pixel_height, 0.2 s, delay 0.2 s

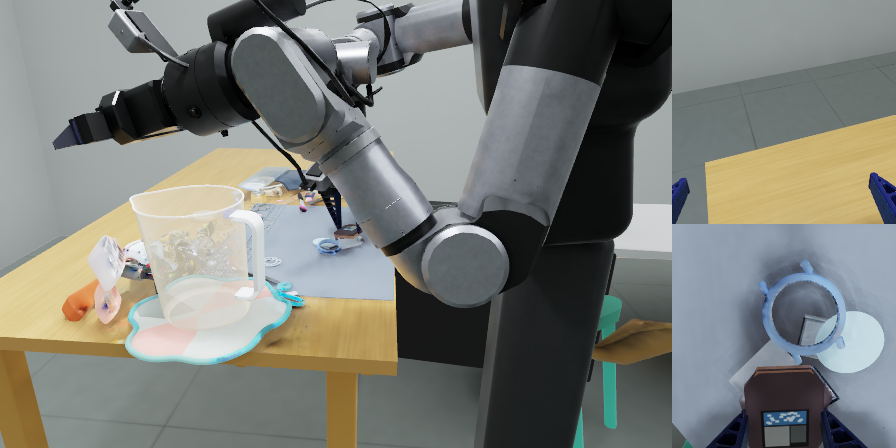R 23 313 844, 6 100 -4, -84 7 54, 40. L -297 106 611, -90 27 34, 36 2 93, 103. Camera 346, 0 34 94, 100 0 0

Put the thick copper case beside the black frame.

R345201072504500506489
